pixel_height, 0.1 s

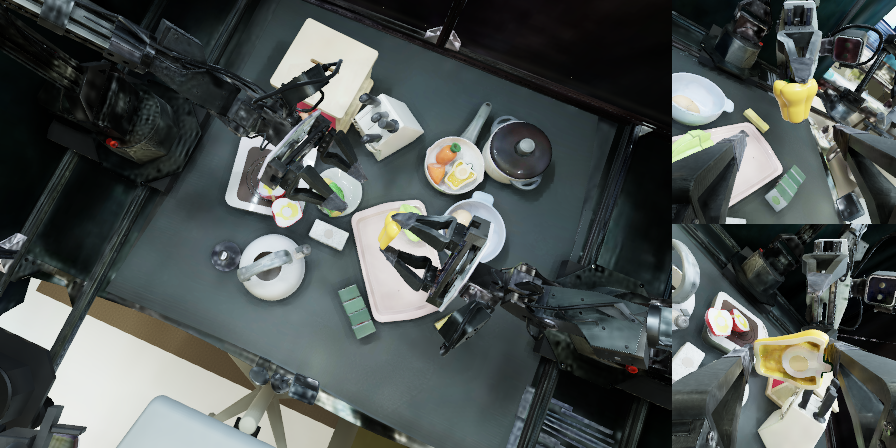R 81 501 63, -90 11 43, 18 -79 58, 56. L 22 496 126, 82 10 -56, -40 -59 -70, 66. Camera 721, 0 99 16, 100 0 0

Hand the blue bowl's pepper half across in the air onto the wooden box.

R388232222500501502497 L349192230500501498500
